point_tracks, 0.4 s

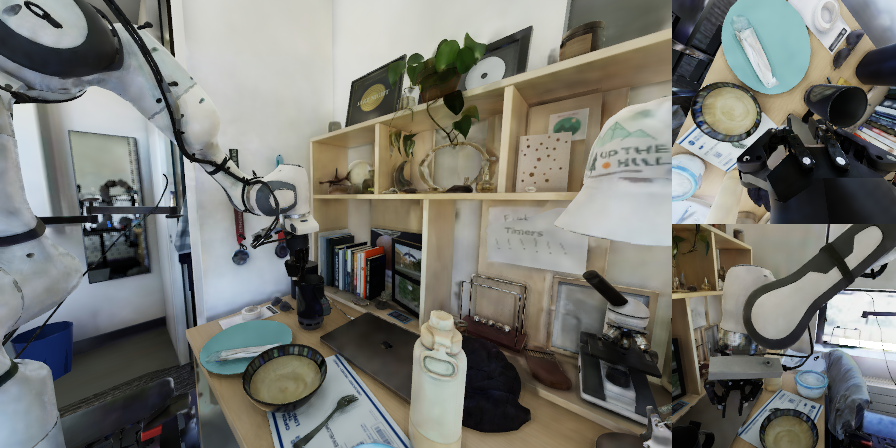R -113 173 729, 2 97 26, 22 -25 94, 36. Camera 482, -1 -99 -12
0: (297.3, 243.2, 0.698)
1: (296.1, 284.1, 0.702)
2: (302.8, 275.6, 0.755)

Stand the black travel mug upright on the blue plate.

0: (301.9, 240.0, 0.762)
1: (299.2, 278.3, 0.755)
2: (306.5, 272.3, 0.807)
